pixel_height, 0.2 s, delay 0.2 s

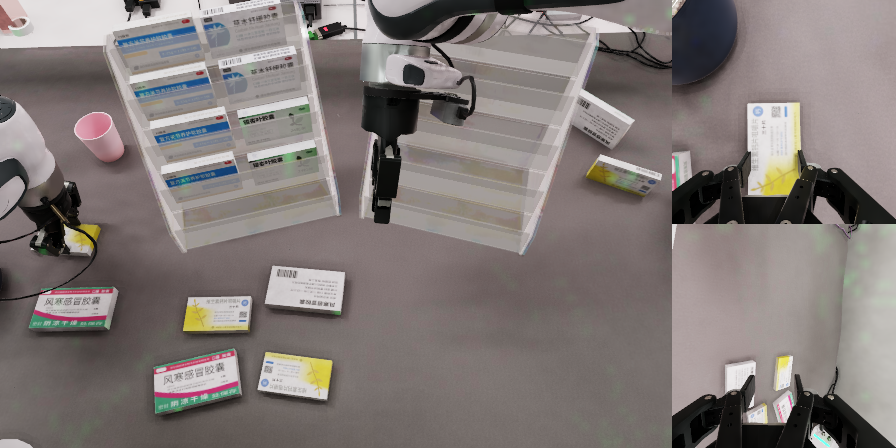R 43 582 371, -9 76 -64, -1 -64 -77, 50. L -542 783 453, -19 98 1, 9 0 100, 56. Camera 799, -3 86 52, 100 4 0

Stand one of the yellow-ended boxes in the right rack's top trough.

R380211218500500500501 L063229051502512499499
